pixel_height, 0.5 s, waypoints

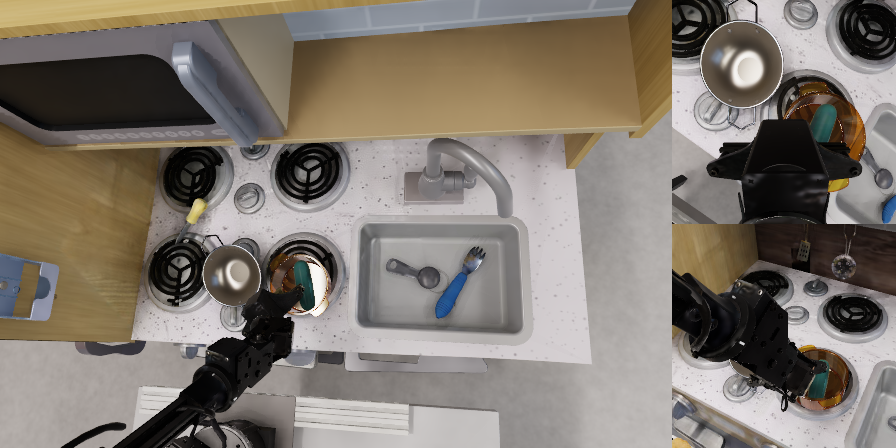R -207 648 72, -15 86 48, 83 -15 53, 6. Camera 767, -18 95 26, 98 18 0

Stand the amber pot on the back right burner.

R275297134500501500494
